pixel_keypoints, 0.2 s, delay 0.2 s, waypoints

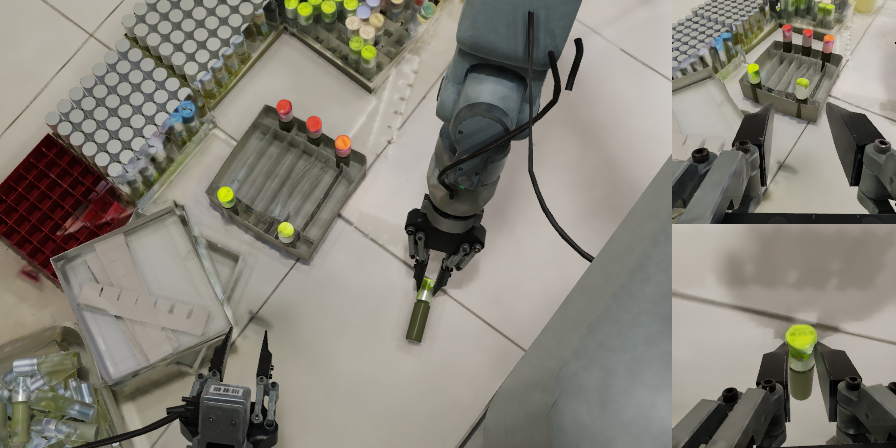R 112 78 1113, -13 69 71, 96 26 -7, 17. L -90 116 919, 10 -73 68, 99 11 -3, 34. Camera 1108, 0 -26 -96

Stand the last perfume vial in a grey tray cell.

R614488482584588483600595484 L392829501436676501389667501
